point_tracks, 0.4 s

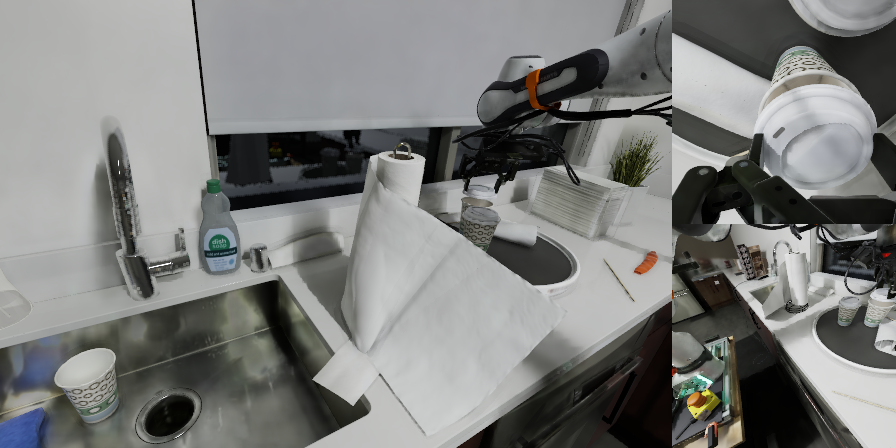R 413 -97 930, -1 79 62, -99 -9 10, 79. Camera 438, 4 -91 -40
0: (493.5, 151.2, 0.856)
1: (498.7, 191.5, 0.924)
2: (462.6, 188.6, 0.935)

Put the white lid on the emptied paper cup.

0: (492.2, 158.7, 0.862)
1: (489.7, 197.4, 0.934)
2: (468.5, 195.6, 0.940)
